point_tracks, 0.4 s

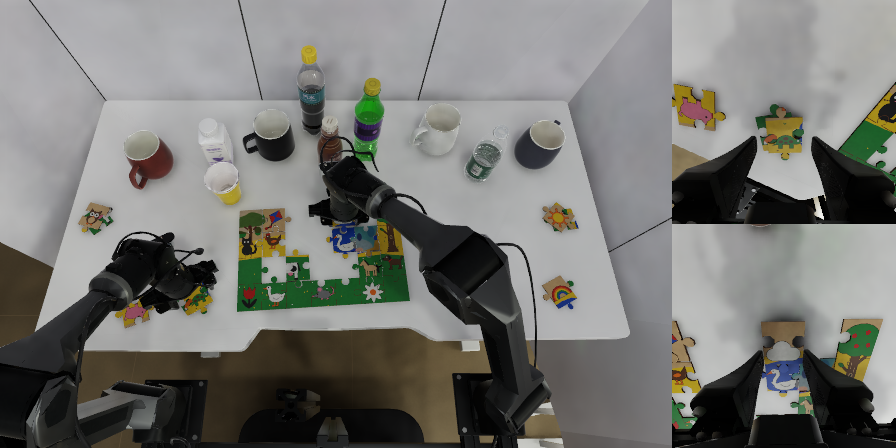R 17 -9 905, -1 32 95, 100 -6 3, 49. L -290 139 830, 0 40 92, 85 -48 21, 68. Camera 850, 0 -40 -92
0: (345.0, 199.2, 0.791)
1: (327.8, 220.8, 0.904)
2: (359.2, 218.8, 0.906)
10: (170.2, 276.6, 0.720)
11: (212.1, 282.0, 0.839)
12: (171.5, 304.6, 0.821)

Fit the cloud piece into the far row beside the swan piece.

0: (344.4, 200.4, 0.795)
1: (328.5, 221.3, 0.908)
2: (357.1, 219.5, 0.910)
10: (172.8, 279.0, 0.733)
11: (213.4, 283.6, 0.853)
12: (174.1, 306.7, 0.834)
